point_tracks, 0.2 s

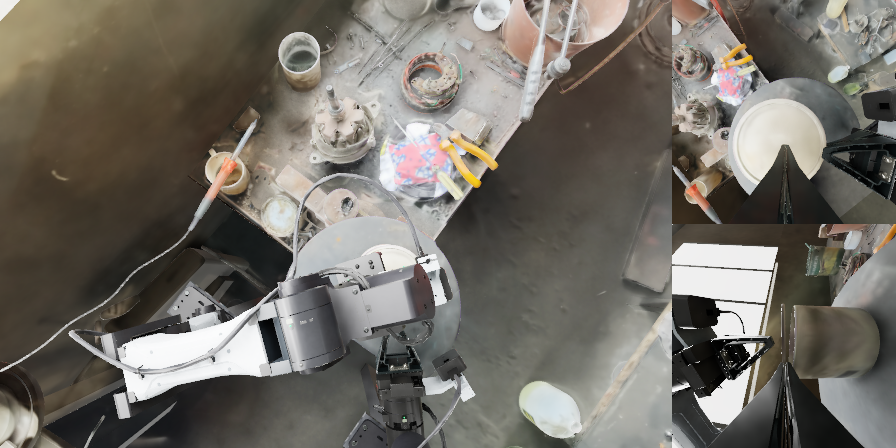R 87 154 674, -11 -99 0, 7 -1 100, 3. L 77 89 642, 43 -4 90, 30 95 -10, 0. Camera 982, 0 -10 -99
0: (402.6, 406.2, 0.674)
1: (394.5, 328.6, 0.662)
2: (393.7, 324.9, 0.685)
10: (357.2, 302.6, 0.534)
11: (391.9, 292.9, 0.641)
12: (387.5, 279.5, 0.643)

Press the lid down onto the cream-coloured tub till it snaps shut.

0: (402.3, 405.8, 0.676)
1: (393.5, 328.0, 0.668)
2: (392.8, 325.0, 0.687)
10: (355.3, 298.9, 0.537)
11: (390.1, 290.3, 0.645)
12: (385.8, 276.9, 0.647)
